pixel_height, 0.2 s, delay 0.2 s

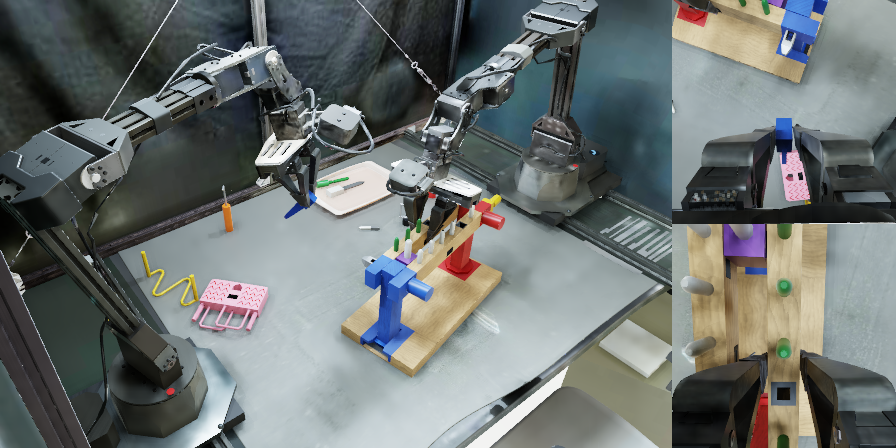R 149 598 767, -17 96 -21, -77 1 64, 20. L -45 499 733, 27 96 -7, -35 3 -93, 12. Camera 755, 0 60 80, 100 0 0

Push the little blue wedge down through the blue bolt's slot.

R423234158500500500480 L332188298488520467488
